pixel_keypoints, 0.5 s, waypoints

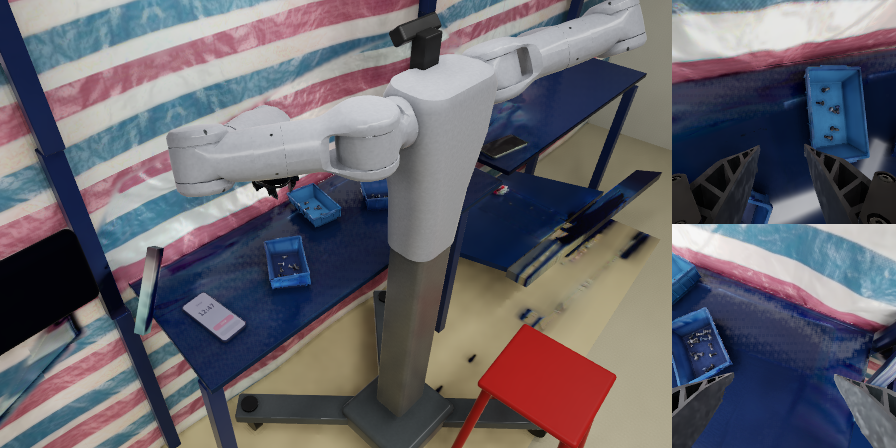R 300 -309 1562, -53 49 69, 39 -59 71, 82. L -136 -76 1391, 3 52 85, 84 -47 26, 37. Camera 968, 0 -77 -64

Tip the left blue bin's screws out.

L449404560467446544452459545
